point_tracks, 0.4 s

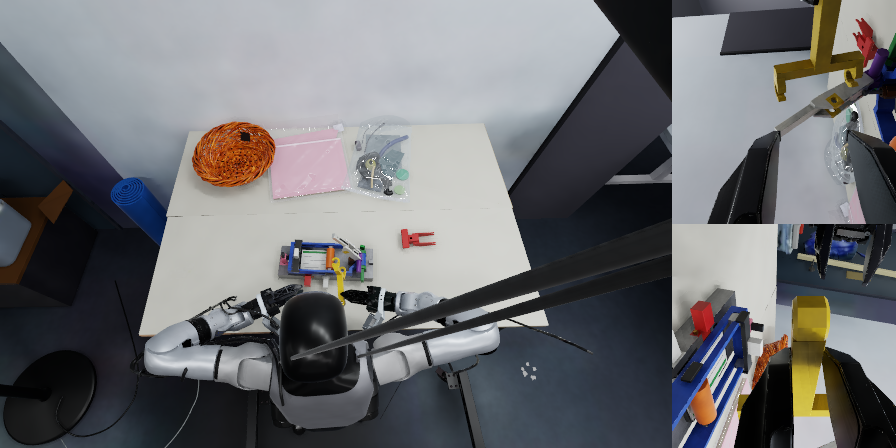R 24 185 914, -95 -8 30, -24 -42 -88, 14. L -96 170 906, 90 -36 23, -2 49 87, 31. Camera 1046, -2 -49 -87
0: (391.5, 302.1, 0.879)
1: (346.8, 296.9, 0.929)
2: (344.0, 293.8, 0.900)
10: (254.0, 309.4, 0.878)
11: (299.3, 293.2, 0.928)
12: (297.9, 286.7, 0.883)

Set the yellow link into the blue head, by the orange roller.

0: (379.3, 305.8, 0.880)
1: (333.5, 296.9, 0.912)
2: (332.6, 294.8, 0.895)
10: (262.4, 309.5, 0.884)
11: (307.6, 294.0, 0.929)
12: (306.1, 287.5, 0.885)
